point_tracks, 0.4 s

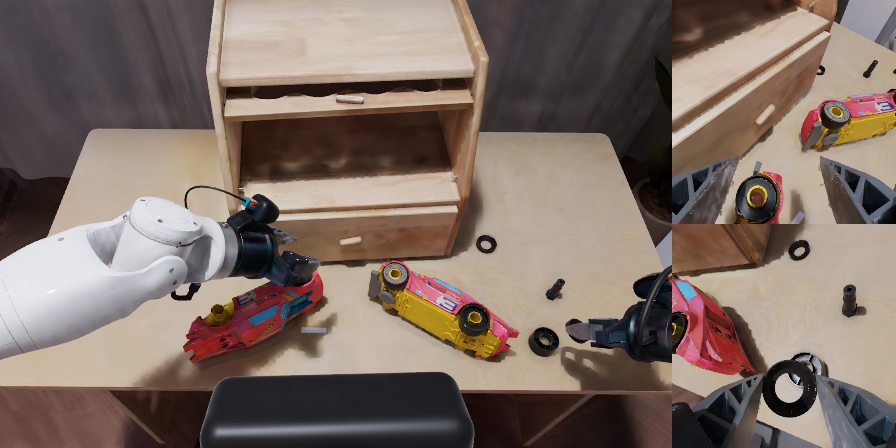R 379 164 795, -46 10 88, 89 1 47, 37. L -52 46 794, 63 6 78, 64 52 -56, 57. Camera 853, 1 -58 -81
0: (664.1, 338.9, 0.689)
1: (571.4, 333.2, 0.782)
2: (596.3, 329.9, 0.808)
10: (240.9, 252.4, 0.701)
11: (317.2, 268.3, 0.772)
12: (286.8, 240.3, 0.815)

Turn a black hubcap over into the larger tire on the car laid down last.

0: (644.3, 305.5, 0.649)
1: (545.5, 294.5, 0.727)
2: (551.1, 297.1, 0.741)
10: (227.5, 260.5, 0.700)
11: (318.7, 266.3, 0.732)
12: (296.4, 236.7, 0.787)
